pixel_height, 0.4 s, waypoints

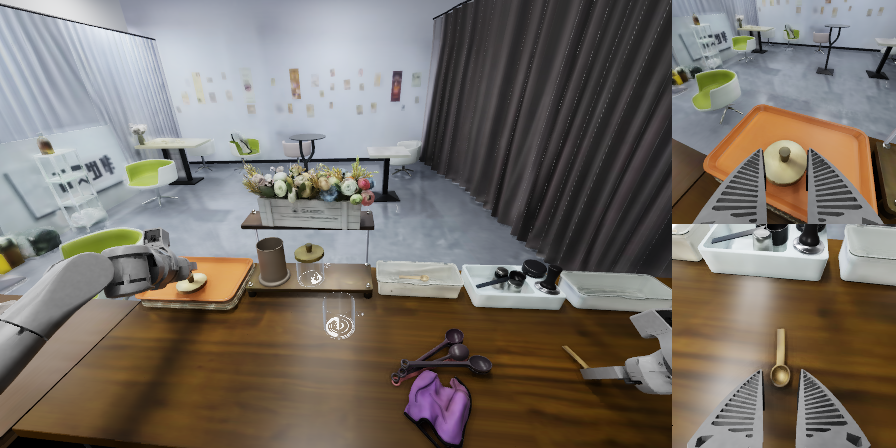R 570 582 381, -1 85 52, 100 0 2, 47. L -463 473 646, -27 58 77, 94 0 33, 55. Base. Camera 609, -1 46 89, 100 2 0

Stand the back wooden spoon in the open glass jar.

R598375020500500500499 L182269136500500500501 B500500500
